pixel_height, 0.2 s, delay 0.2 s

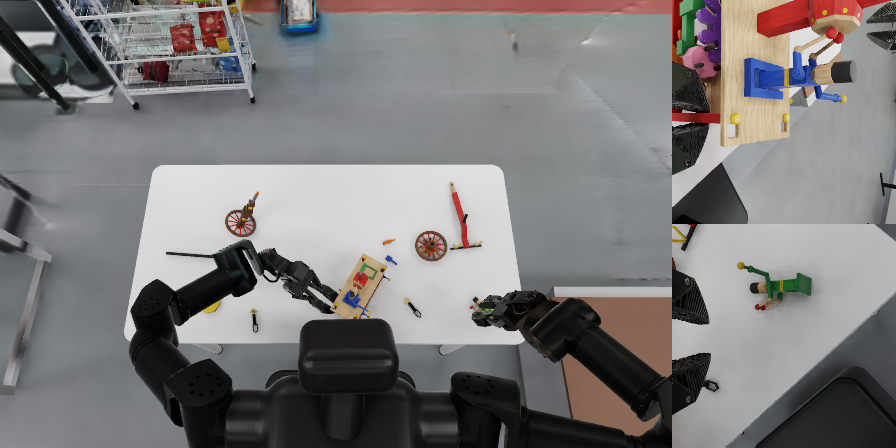R 374 1217 236, -29 93 20, -68 -5 -74, 27. L -13 1283 256, 75 50 -44, -51 0 -86, 8. Camera 1346, -1 93 37, 100 1 0

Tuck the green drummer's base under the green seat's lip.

R490305113481504476501 L336308062500500500492
